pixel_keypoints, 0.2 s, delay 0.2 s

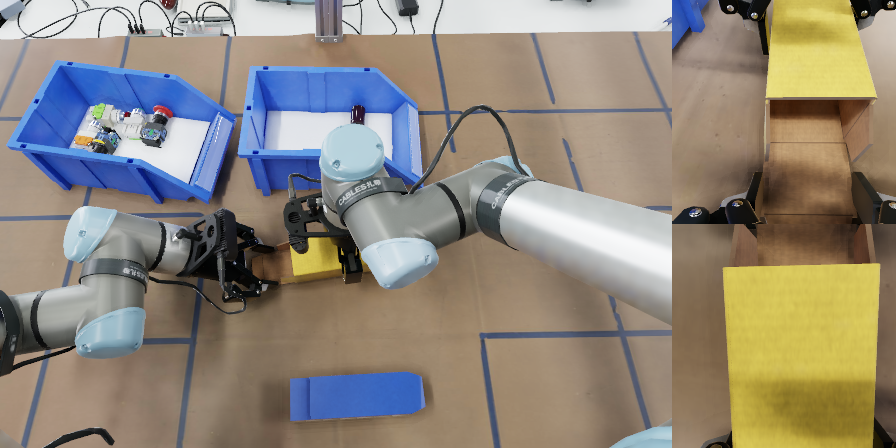R 16 56 807, 0 45 89, -15 -88 45, 74. L -117 77 808, 69 21 69, 16 89 -43, 64. Camera 771, 0 -44 -90

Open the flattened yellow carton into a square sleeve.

R511500501513573508506519494 L377549500438603497433528503
